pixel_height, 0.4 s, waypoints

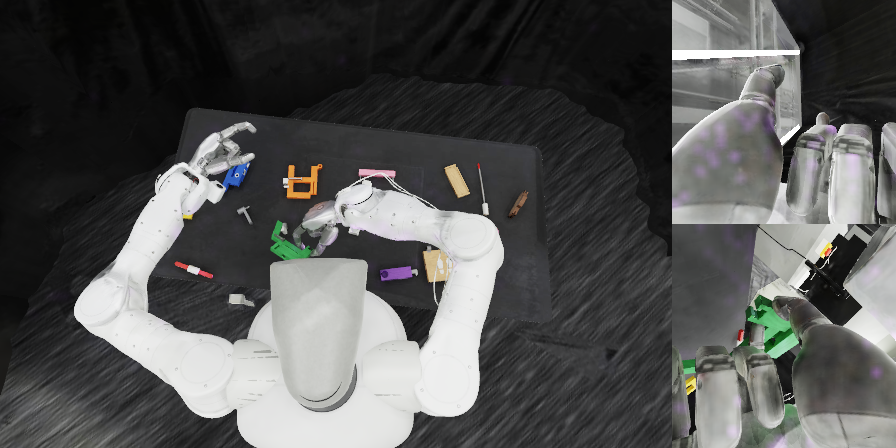R -87 1154 279, -27 74 -62, 80 -18 -57, 21, tips -43 -81 197, -42 -110 198, -24 -78 98, -3 -82 92, 18 -87 80. L -216 929 490, 100 -10 2, 0 13 99, 60, tips -51 60 200, -52 132 200, -25 75 101, -5 78 96, 15 80 86. Camera 1288, -1 96 30, 100 1 0

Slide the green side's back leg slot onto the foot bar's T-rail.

R310248152487505503479t500500500 L260155354500515502495t501502500i501497500
